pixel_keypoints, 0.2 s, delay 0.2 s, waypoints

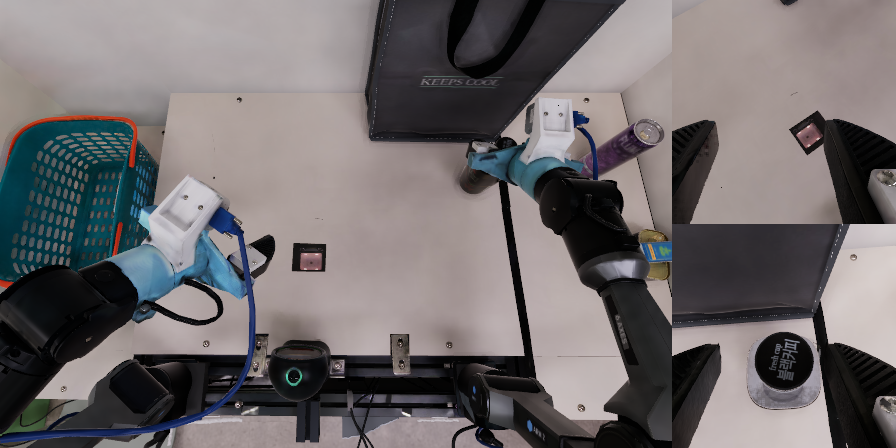R 296 -135 608, 6 -46 88, 100 8 -2, 69. L -135 5 494, 38 -28 88, 81 57 -17, 70. Camera 863, -1 -27 -96

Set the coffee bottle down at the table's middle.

R695419520639385518691391517 L342551500432533500383477501
